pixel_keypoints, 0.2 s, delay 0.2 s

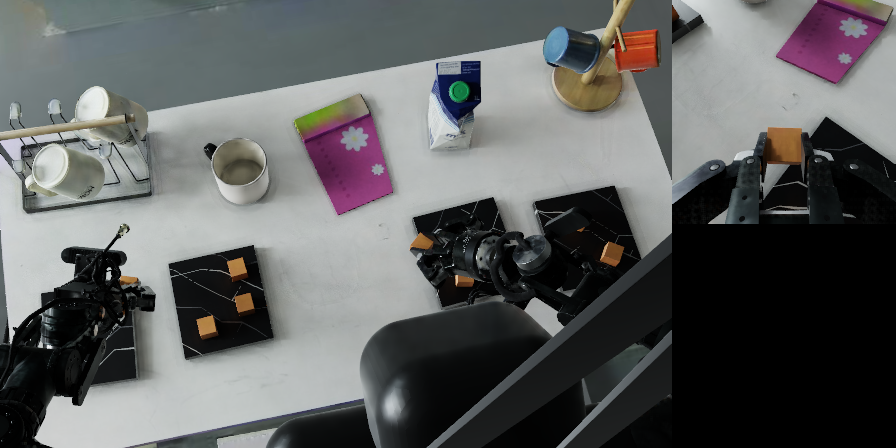R 145 36 1461, -53 -9 84, 59 -75 30, 29. L -337 102 1433, 6 -13 99, 99 11 -5, 28. Camera 1452, 0 -37 -93

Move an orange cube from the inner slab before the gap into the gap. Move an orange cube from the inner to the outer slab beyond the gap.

R603571490551568492563545490 L233631497271608497250603497
